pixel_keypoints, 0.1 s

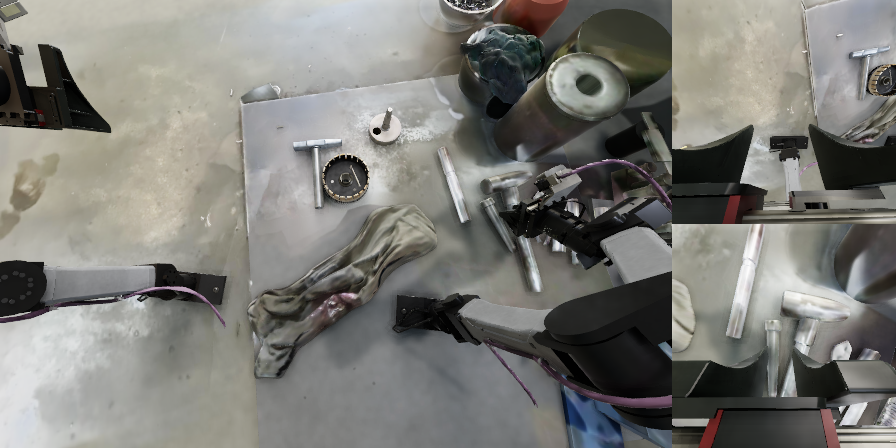R 435 -34 599, -27 -54 79, 91 -42 2, 36. L -429 -169 397, 9 -26 96, 99 8 -7, 87. Camera 654, -4 -21 -98

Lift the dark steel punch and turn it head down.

R709527541652494533673479538 L135326500272350500213346500
